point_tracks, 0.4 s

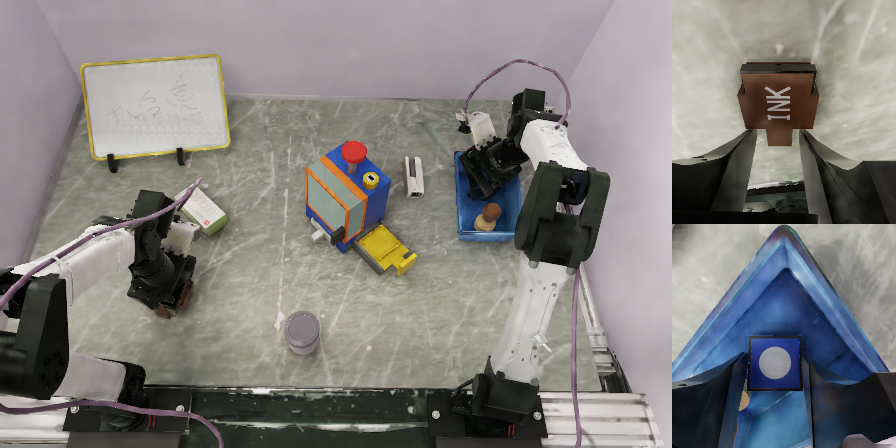R 319 -83 1116, -31 20 93, 76 -53 36, 52. L -323 150 966, 0 40 91, 96 26 -12, 42. Camera 938, 4 -52 -86
0: (517.0, 169.6, 1.004)
1: (471.1, 194.2, 1.103)
2: (492.8, 177.6, 1.129)
10: (143.2, 284.3, 0.856)
11: (180.5, 307.7, 0.962)
12: (150.2, 298.7, 0.970)

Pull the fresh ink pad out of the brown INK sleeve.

0: (517.0, 169.6, 1.004)
1: (469.3, 195.5, 1.101)
2: (494.5, 176.3, 1.131)
10: (143.1, 284.1, 0.857)
11: (172.9, 305.4, 0.964)
12: (157.7, 300.8, 0.968)
